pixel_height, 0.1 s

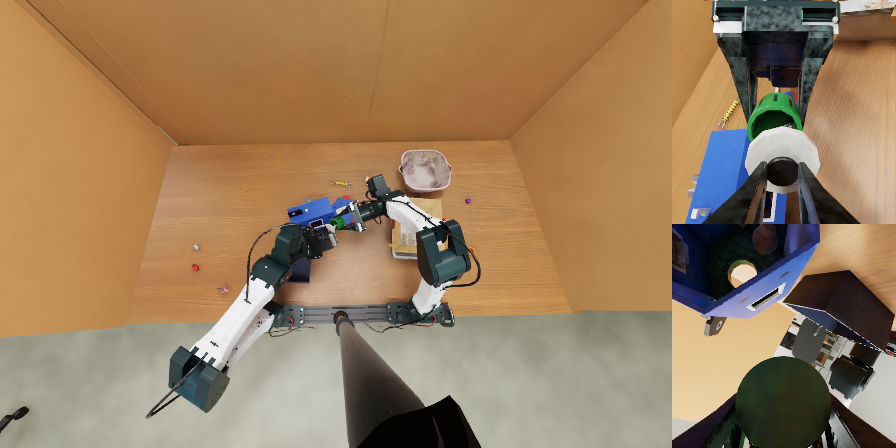R 7 756 284, -92 32 -24, 37 46 -81, 43. L -35 720 236, 59 55 59, 36 47 -80, 19. Camera 896, 0 94 35, 100 0 0

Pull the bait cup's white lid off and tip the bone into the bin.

R338223140500500500457 L325232183503502498481
